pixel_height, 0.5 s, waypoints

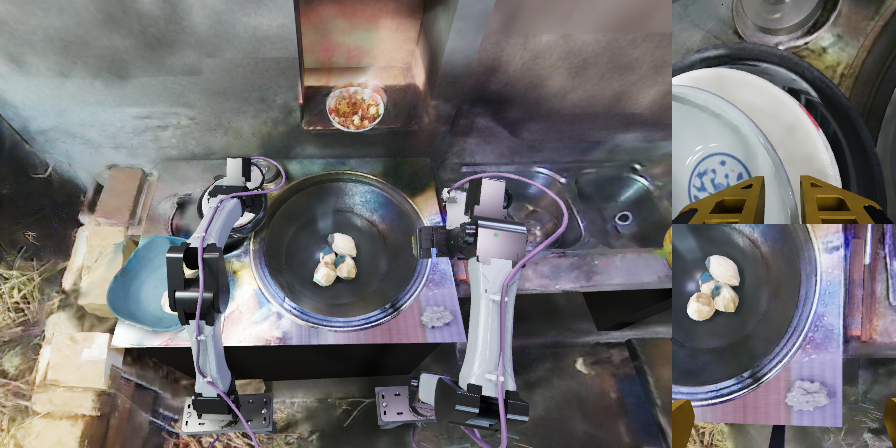R 235 688 373, -4 89 45, 100 2 4, 93. L -250 888 628, -8 81 57, 95 24 -21, 13. Camera 1157, 0 85 52, 100 -1 0

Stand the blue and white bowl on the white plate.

R446244470500500500500 L247200286498500500518
